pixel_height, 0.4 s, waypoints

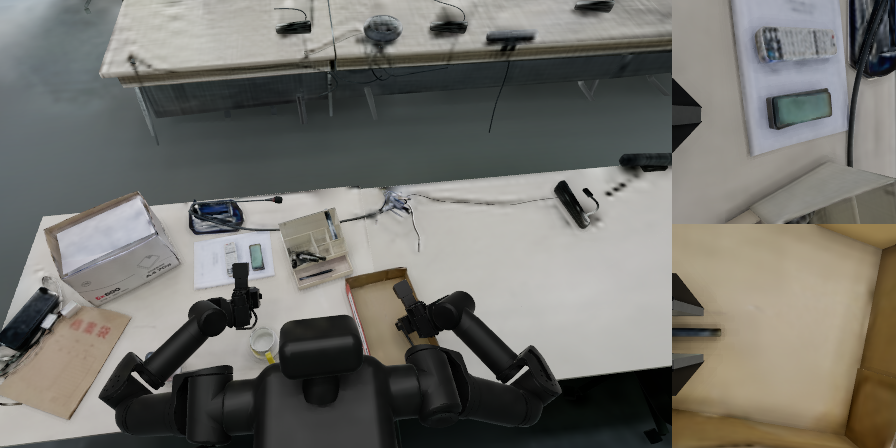R 215 1311 458, -14 95 28, 89 0 46, 29. L -297 1266 554, -3 79 61, 100 -1 6, 0. Camera 1366, -1 84 55, 100 1 0

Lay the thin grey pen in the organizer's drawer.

R403327021499500500501 L252291101500500500500
